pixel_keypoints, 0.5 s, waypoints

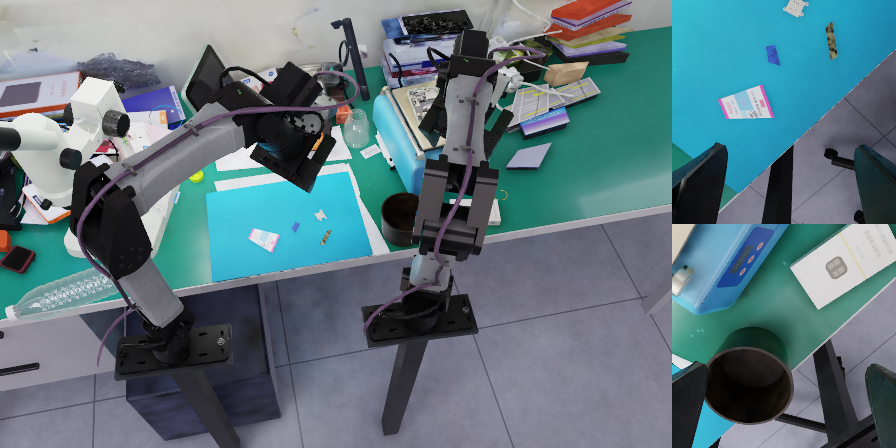R 230 -141 1115, 25 22 94, 81 49 -33, 87. L -76 -87 1056, 26 16 95, 81 50 -30, 70. Camera 1037, 0 -56 -83

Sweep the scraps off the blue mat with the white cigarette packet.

R623374536617389530651439520 L476424535517475520491431528
